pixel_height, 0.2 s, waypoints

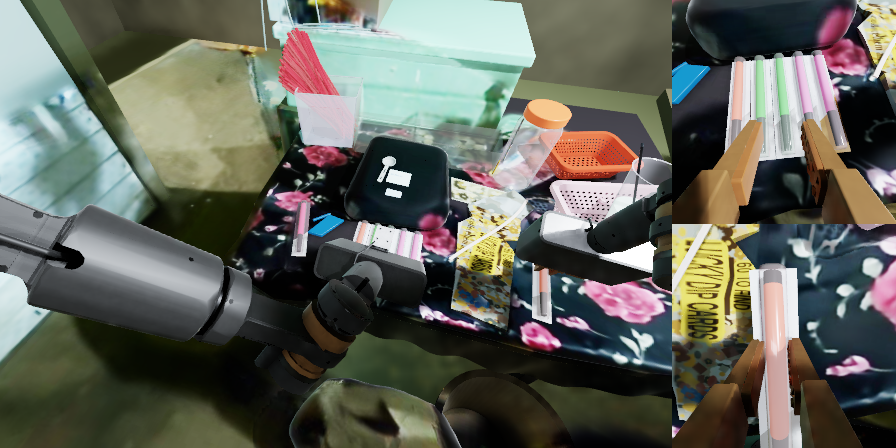R 358 464 292, 12 94 32, 93 1 -37, 12. L 78 460 312, 25 70 67, 94 0 -35, 21. Base. Head 0 52. Camera 544, 0 77 64, 100 0 0

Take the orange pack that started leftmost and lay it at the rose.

R578274075501491500494 L357249070500492500499 E500499
